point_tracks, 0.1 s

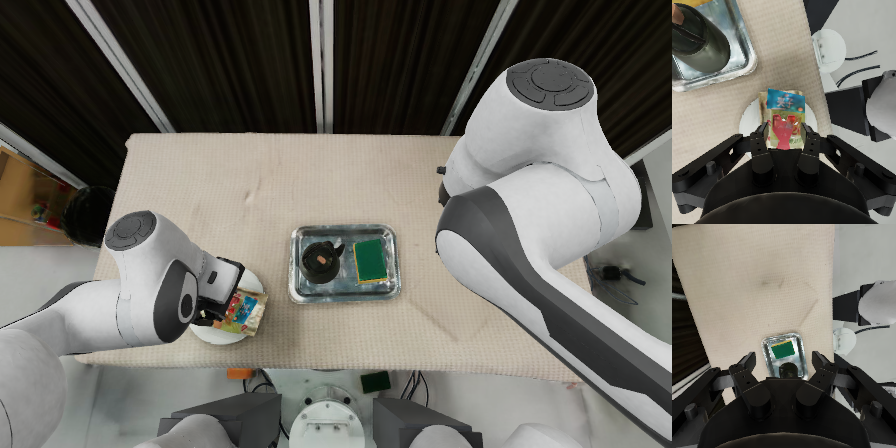R 181 2 613, 0 37 93, -15 92 -37, 85. L -234 165 770, 12 48 87, -30 85 -43, 49. Camera 876, 0 -37 -93
0: (467.5, 192.7, 0.502)
1: (445.1, 197.1, 0.633)
2: (442.4, 254.6, 0.594)
10: (199.7, 282.8, 0.665)
11: (217.7, 318.1, 0.755)
12: (231.8, 287.0, 0.785)

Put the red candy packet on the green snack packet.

0: (467.6, 192.7, 0.502)
1: (445.1, 197.0, 0.633)
2: (442.4, 254.7, 0.594)
10: (205.4, 289.7, 0.684)
11: (224.9, 320.3, 0.777)
12: (235.7, 293.9, 0.801)
